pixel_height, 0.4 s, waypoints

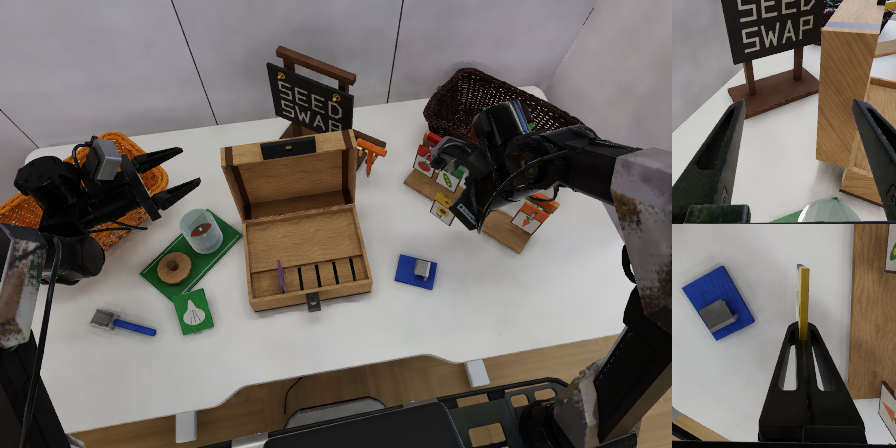R 207 625 359, -25 94 25, 66 -2 75, 4. L -250 567 399, 83 6 55, 55 0 -83, 70. Camera 757, 0 89 46, 100 0 0

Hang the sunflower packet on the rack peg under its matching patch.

R472203118499496500496 L183168190500500500501
